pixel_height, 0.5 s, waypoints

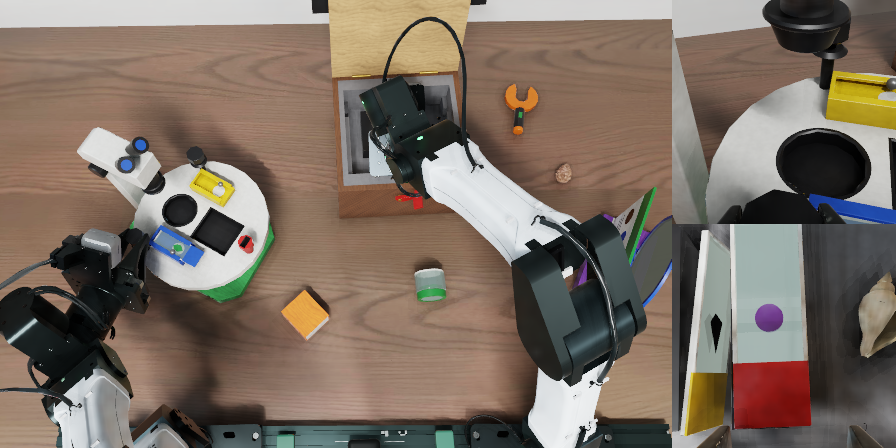R 83 810 428, 1 85 52, 100 -3 2, 37. L -296 750 257, 26 26 93, 96 0 -27, 25. Camera 914, -2 94 35, 100 2 0

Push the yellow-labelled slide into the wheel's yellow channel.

R397141116502500502499 L135240164500500500496
